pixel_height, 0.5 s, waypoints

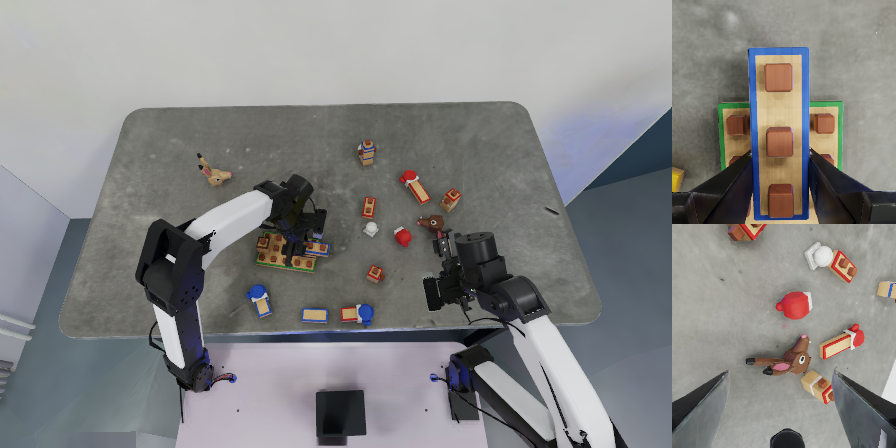R 228 734 305, -16 81 56, -25 -58 78, 65. L -81 864 400, 22 97 -3, -16 0 -99, 31. Camera 918, 0 88 48, 100 0 0

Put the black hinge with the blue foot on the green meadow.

R453266168507517529501 L310251051497508497469
